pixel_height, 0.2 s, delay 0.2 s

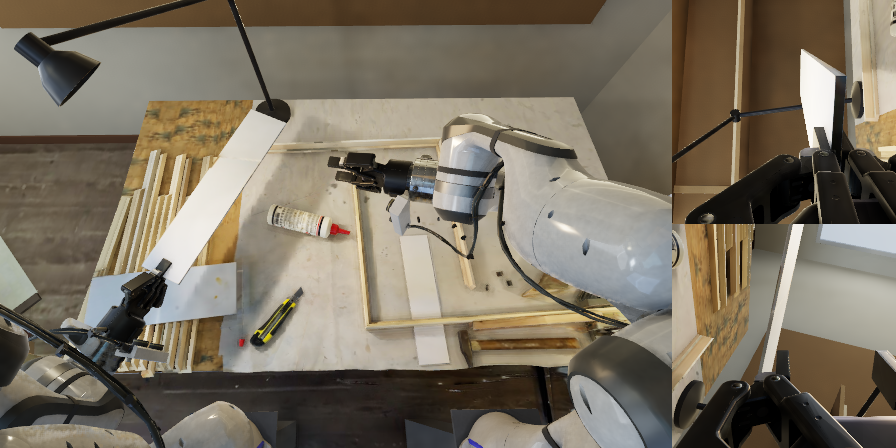R -1 647 450, -94 20 29, -24 -96 -12, 63. L -368 731 256, 47 -3 88, 0 100 4, 7. Camera 926, 0 90 44, 100 0 0

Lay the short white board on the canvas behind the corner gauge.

R306164218491524529491 L199236213499511499493
